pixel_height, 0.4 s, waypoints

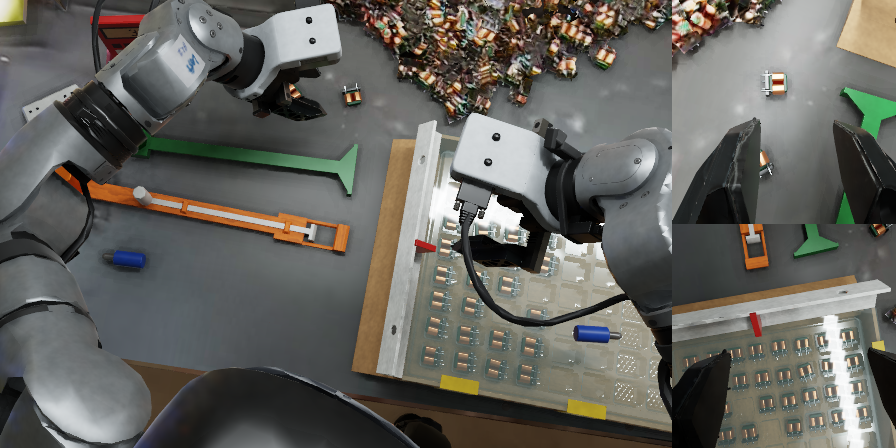R 121 582 157, -47 87 16, 33 1 94, 78. L -21 661 293, 59 80 8, 16 -2 -99, 39. Camera 724, 0 97 23, 100 0 0

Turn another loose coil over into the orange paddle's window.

R477202142500500500501 L350087046501493499501
